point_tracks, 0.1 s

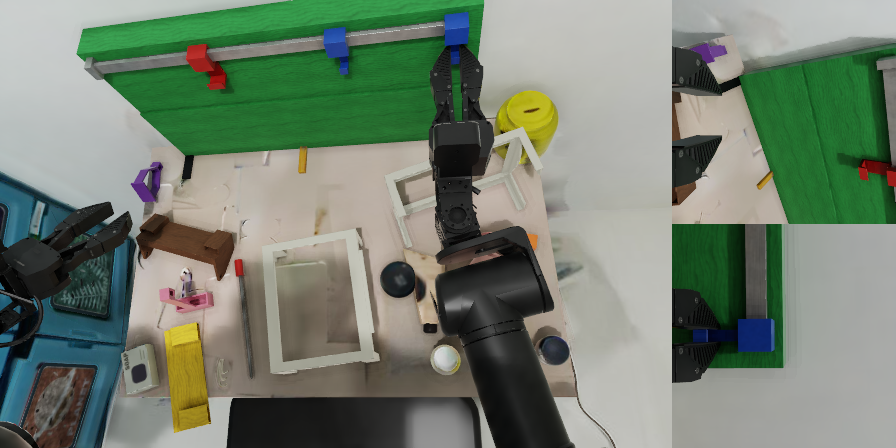R 169 -236 660, 4 -94 33, 98 -3 -20, 12. L -374 -14 790, 49 -55 68, 87 37 -32, 40. Camera 829, -21 -32 -93
0: (459.1, 132.1, 0.621)
1: (443.4, 59.1, 0.664)
2: (466.7, 56.7, 0.657)
10: (52.0, 258.0, 0.708)
11: (128.6, 222.4, 0.780)
12: (103.3, 209.5, 0.799)

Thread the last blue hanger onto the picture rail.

0: (455.0, 132.2, 0.622)
1: (444.4, 58.9, 0.664)
2: (458.9, 57.5, 0.659)
10: (52.0, 258.1, 0.708)
11: (128.9, 222.6, 0.780)
12: (103.1, 209.4, 0.800)
